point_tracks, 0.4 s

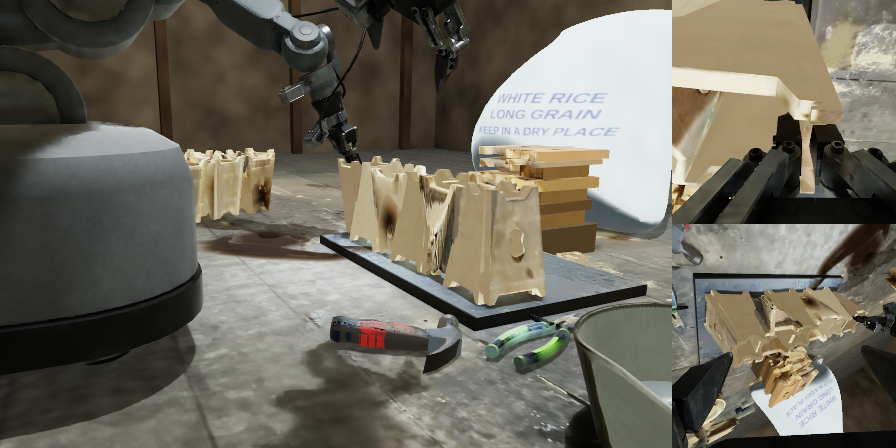R 80 -175 628, 8 53 84, -65 -62 45, 99. L 53 -109 1237, 40 87 30, -42 -12 90, 7. Camera 298, 0 -98 -21
0: (410.8, -28.5, 0.527)
1: (445.8, 95.8, 0.602)
2: (371.3, 43.9, 0.655)
10: (338.2, 125.2, 1.201)
11: (356.9, 174.7, 1.249)
12: (362.5, 175.2, 1.225)

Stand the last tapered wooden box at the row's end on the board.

0: (410.9, -28.3, 0.527)
1: (446.0, 96.1, 0.602)
2: (371.2, 43.9, 0.655)
10: (338.2, 127.0, 1.198)
11: (357.7, 176.7, 1.243)
12: (361.8, 177.1, 1.225)
